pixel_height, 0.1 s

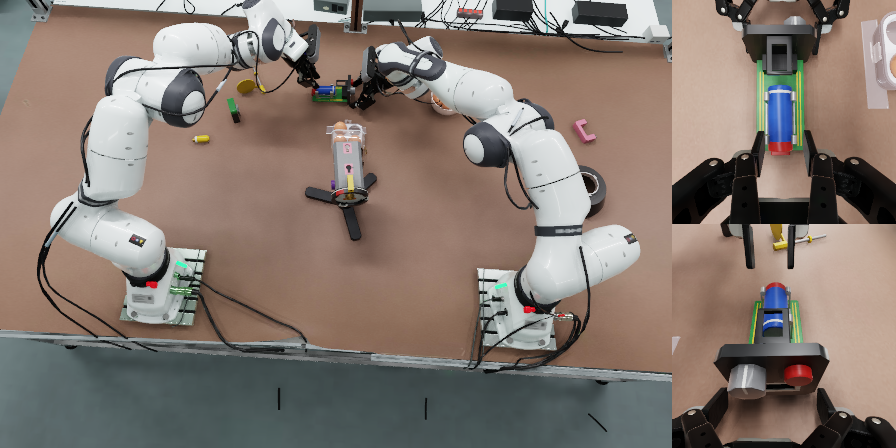R 69 1268 967, -69 73 6, 9 1 100, 88. L -54 1196 973, 46 89 -4, -6 -1 -100, 39. Camera 1276, 1 93 36, 100 -1 0

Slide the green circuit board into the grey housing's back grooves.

R351094017501500501501 L316081080500500500499
